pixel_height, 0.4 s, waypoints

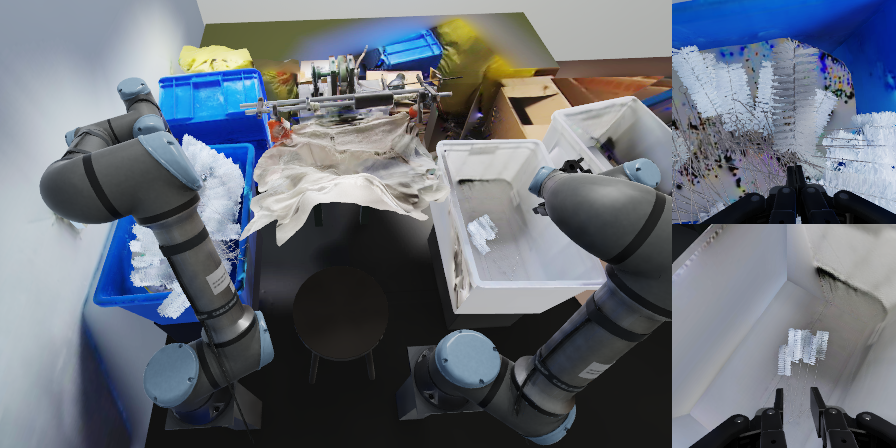R 625 920 666, -25 91 35, 82 0 57, 27. L -539 909 827, 0 100 0, 9 0 100, 3. Camera 994, -1 83 55, 100 1 0

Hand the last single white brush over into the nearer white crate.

R540208073500500500499 L171158133500500500497
